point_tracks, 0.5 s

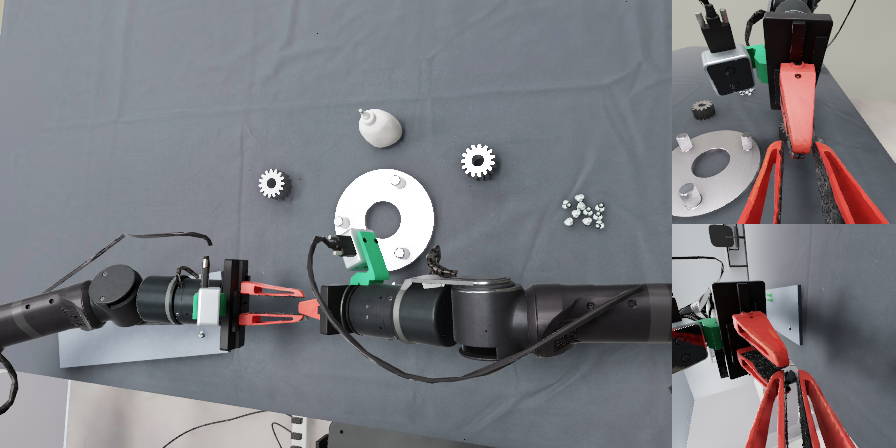R -31 101 643, -73 4 68, 68 7 73, 8. L -50 98 652, 97 2 -23, -4 100 -8, 20. Camera 703, -36 -8 -93
0: (391.1, 317.0, 0.561)
1: (301.5, 309.7, 0.633)
2: (318.3, 308.7, 0.653)
10: (202.7, 300.5, 0.680)
11: (293.5, 322.1, 0.650)
12: (294.9, 288.6, 0.654)

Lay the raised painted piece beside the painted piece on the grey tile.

0: (391.4, 316.1, 0.561)
1: (304.4, 308.5, 0.636)
2: (316.4, 307.8, 0.651)
10: (205.1, 301.2, 0.680)
11: (296.3, 314.5, 0.652)
12: (297.0, 297.8, 0.653)
